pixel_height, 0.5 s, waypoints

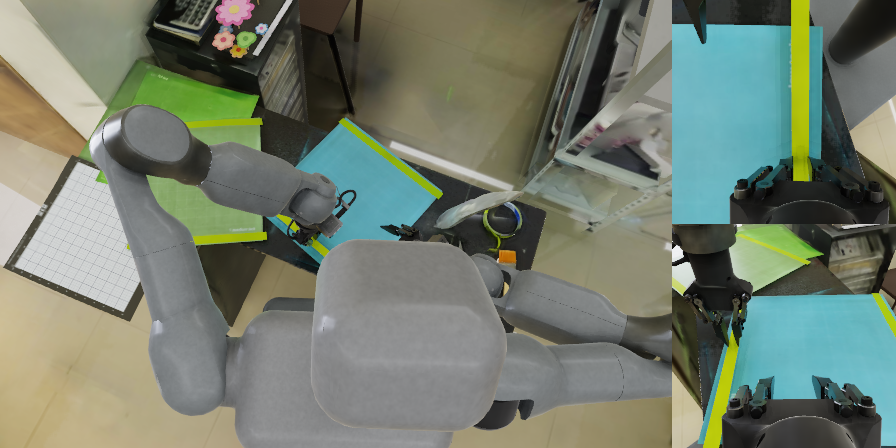R 112 1108 333, -56 67 49, 66 0 75, 45. L -46 1175 337, 0 100 -3, -66 -2 -75, 18. Camera 1209, 1 95 31, 100 -1 0

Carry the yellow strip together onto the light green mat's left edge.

R378235101 L313199072502499499495
